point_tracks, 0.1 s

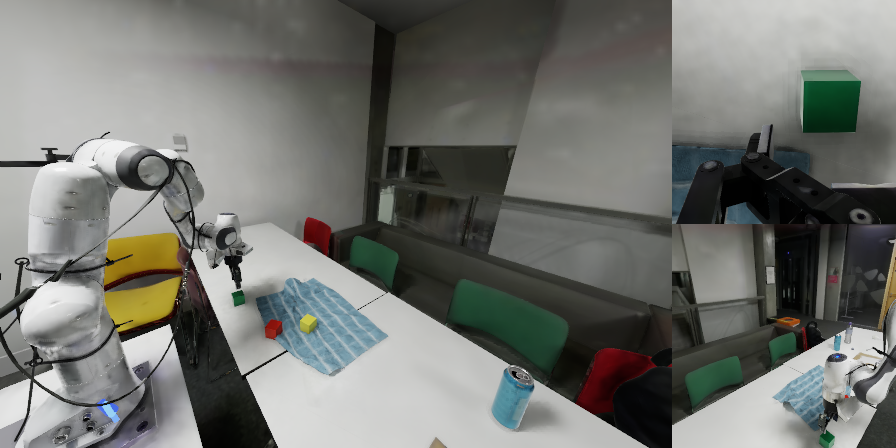R -465 281 1037, -3 95 31, -56 -27 78, 88. Camera 708, 3 -95 -31
0: (233.6, 261.2, 1.000)
1: (239.1, 290.0, 0.995)
2: (234.2, 278.9, 1.079)

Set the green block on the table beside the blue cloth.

0: (233.6, 263.4, 1.003)
1: (239.2, 292.1, 0.999)
2: (234.3, 280.8, 1.083)
